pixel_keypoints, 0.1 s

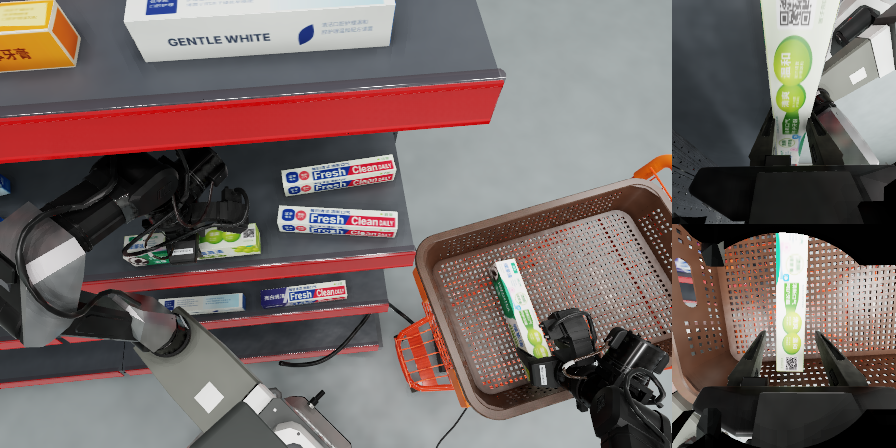R 371 226 781, -9 -12 99, 98 -18 7, 68. L -241 34 754, 1 38 92, 11 92 -38, 34. Camera 749, 0 -40 -92

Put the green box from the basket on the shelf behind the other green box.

R742730514676691512724676513 L340490506364547508365513502
